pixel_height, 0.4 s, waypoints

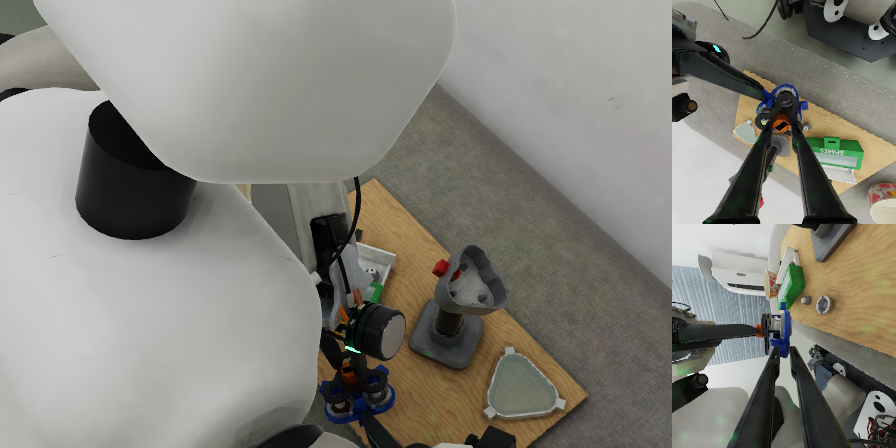R 34 721 262, -40 32 86, 20 94 -26, 7. L 11 694 311, 22 94 -25, -81 32 49, 17. Camera 819, 0 83 56, 100 0 0

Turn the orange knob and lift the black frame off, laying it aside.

R373426097499500500493 L346356135500500500483
